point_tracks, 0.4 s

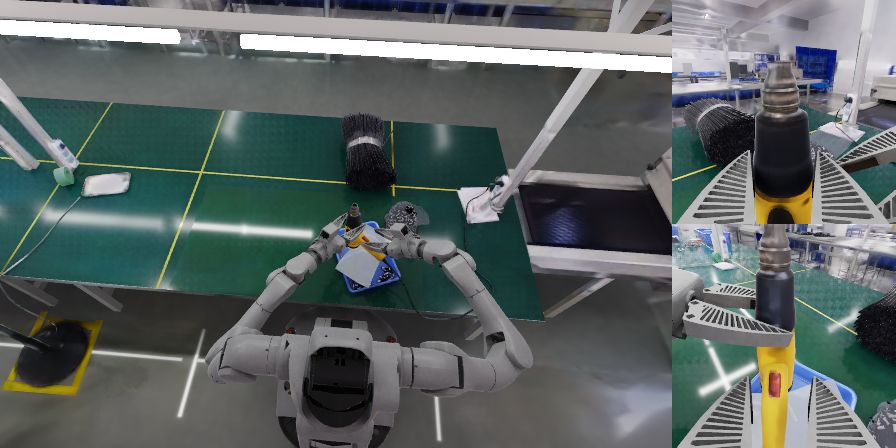R 139 54 1372, -64 -14 76, 64 -64 42, 68. L 73 -10 1367, 62 -51 60, 77 54 -34, 71. Camera 1374, 1 -55 -84
0: (395.3, 243.4, 1.281)
1: (364.8, 245.5, 1.353)
2: (378.3, 230.5, 1.391)
10: (335.7, 237.8, 1.295)
11: (364.2, 227.7, 1.352)
12: (345.7, 215.1, 1.382)

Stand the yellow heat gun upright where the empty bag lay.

0: (408.7, 250.9, 1.249)
1: (376.8, 253.2, 1.321)
2: (390.2, 237.6, 1.359)
10: (330.8, 235.9, 1.299)
11: (356.0, 223.3, 1.362)
12: (343.4, 215.0, 1.382)
